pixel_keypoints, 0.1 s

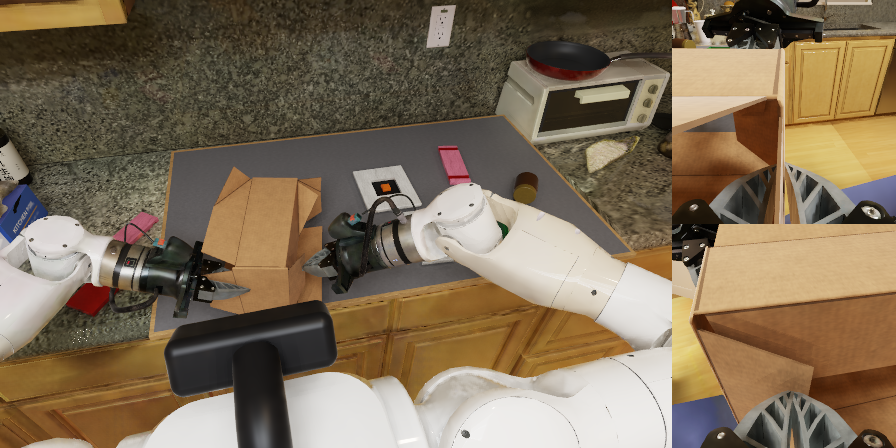R -48 81 760, -83 26 49, 21 -67 71, 0. L -158 112 734, 95 24 22, -1 69 -73, 3. Camera 735, 0 -72 -69

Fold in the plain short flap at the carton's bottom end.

R519545502460576502463563502 L336575500407604502409592497
